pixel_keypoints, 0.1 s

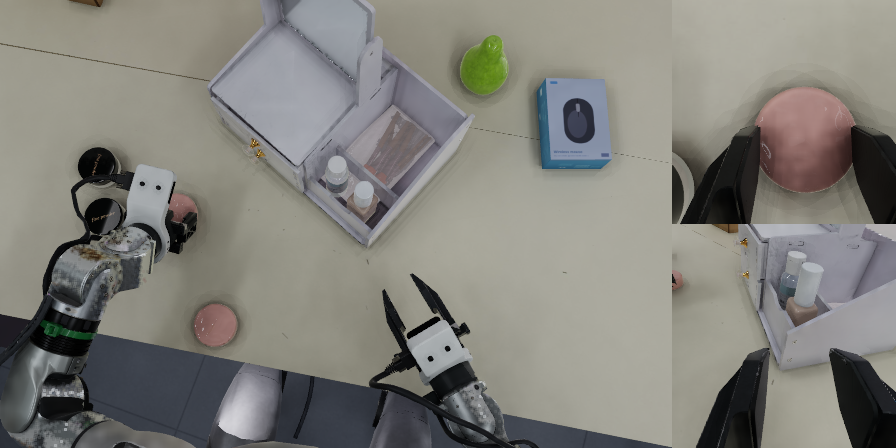R 77 78 740, -44 -80 41, 87 -49 -3, 34. L -220 -16 863, 14 -35 93, 97 25 -5, 46. Camera 853, 0 -22 -98

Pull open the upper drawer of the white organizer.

R590681523512582526546535505 L300532488361490489317473490
